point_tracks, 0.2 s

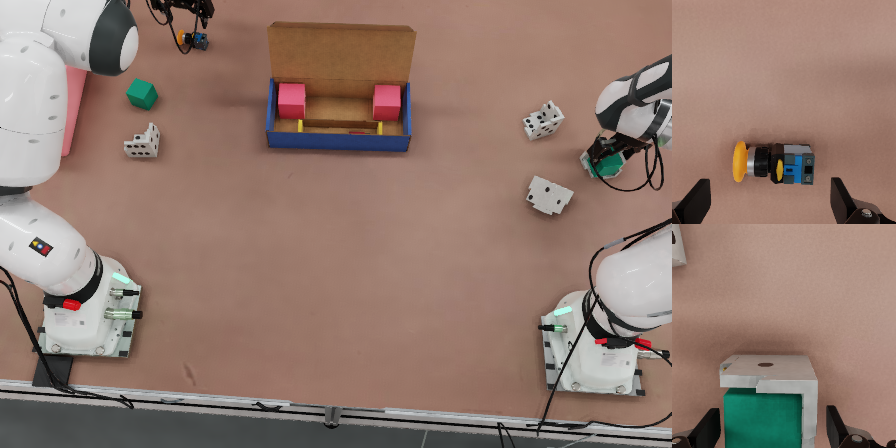R 643 -151 1298, -2 40 92, 98 -20 10, 80. L -375 -508 1400, -1 39 92, 98 17 -6, 87. Camera 1166, 2 -39 -92
0: (634.8, 132.2, 1.188)
1: (589.0, 164.0, 1.293)
2: (628.1, 156.3, 1.303)
10: (176.3, -13.0, 1.289)
11: (208.8, 27.3, 1.396)
12: (168.0, 21.0, 1.403)

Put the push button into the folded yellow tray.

0: (634.8, 132.2, 1.188)
1: (588.9, 164.0, 1.293)
2: (628.1, 156.3, 1.303)
10: (175.8, -12.2, 1.288)
11: (208.4, 28.1, 1.395)
12: (167.5, 21.9, 1.402)
